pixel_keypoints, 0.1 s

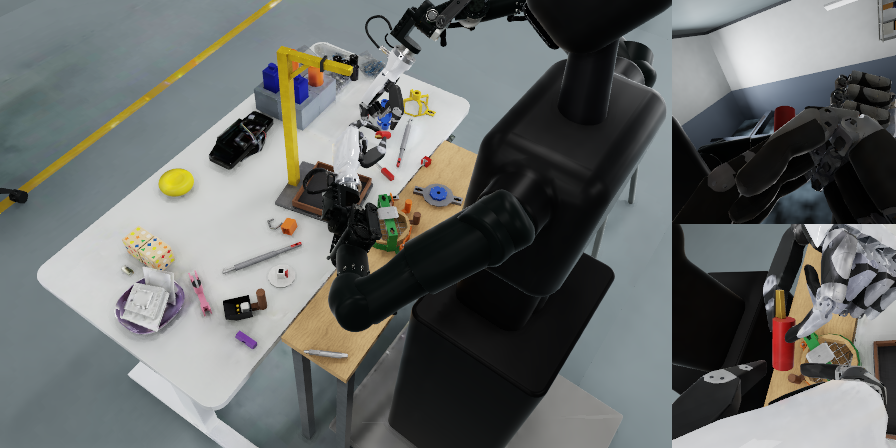R 112 -215 1278, 13 99 2, -83 10 54, 27, tips -15 120 192, -16 174 200, -26 128 150, -48 134 143, -69 139 137. L 102 -199 1256, 83 -49 26, -55 -79 27, 17, tips 57 137 190, 60 177 200, 60 135 146, 80 139 136, 101 145 128. Camera 1143, 0 -62 -78

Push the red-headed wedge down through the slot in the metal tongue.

R541264498558339497537346500t500500500i500500500 L501403500543362498548372502t500500500
